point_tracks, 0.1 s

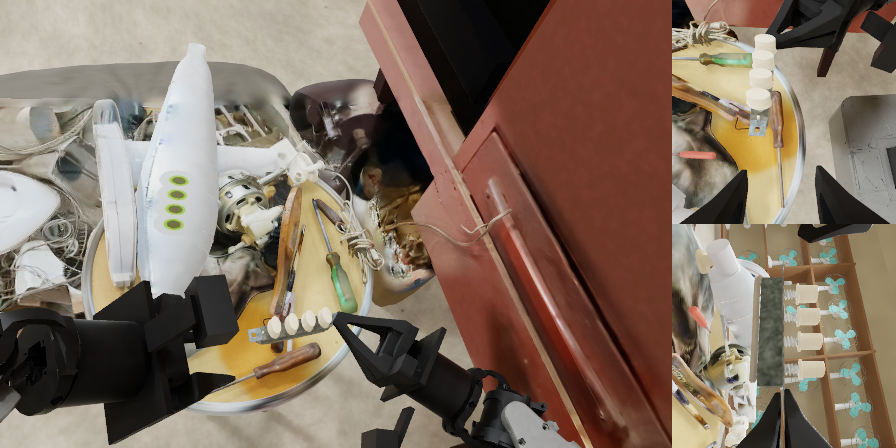R 9 107 512, -84 -54 1, 29 -48 -83, 3. L -110 121 428, 52 21 82, 33 84 -43, 42. Camera 600, 19 -50 -85
0: (438.0, 383.0, 0.511)
1: (341.2, 325.9, 0.521)
2: (347.6, 319.6, 0.502)
10: (87.7, 361.5, 0.329)
11: (222.3, 391.8, 0.415)
12: (207.4, 326.2, 0.441)

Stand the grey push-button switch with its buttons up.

0: (438.3, 390.3, 0.519)
1: (340.2, 339.2, 0.534)
2: (344.3, 334.0, 0.517)
10: (87.8, 361.6, 0.329)
11: (222.4, 392.2, 0.415)
12: (207.3, 325.8, 0.442)
